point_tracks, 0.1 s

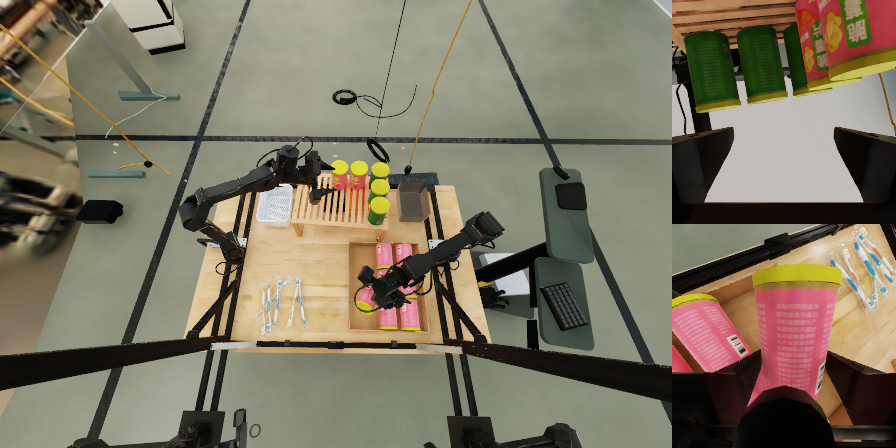R 135 260 867, -42 52 74, -79 -61 -3, 68. L -11 -163 830, 93 1 38, -8 -97 23, 79. Camera 1014, -1 -41 -91
0: (390.2, 281.8, 0.778)
1: (380.3, 298.8, 0.869)
2: (362.3, 285.1, 0.866)
10: (300.8, 176.6, 0.785)
11: (332.0, 167.3, 0.841)
12: (334.2, 192.1, 0.818)

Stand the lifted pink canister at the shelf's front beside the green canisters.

0: (393.8, 278.6, 0.778)
1: (379.5, 296.0, 0.863)
2: (365.0, 281.9, 0.862)
10: (300.2, 176.0, 0.783)
11: (334.1, 168.0, 0.825)
12: (332.7, 194.5, 0.810)
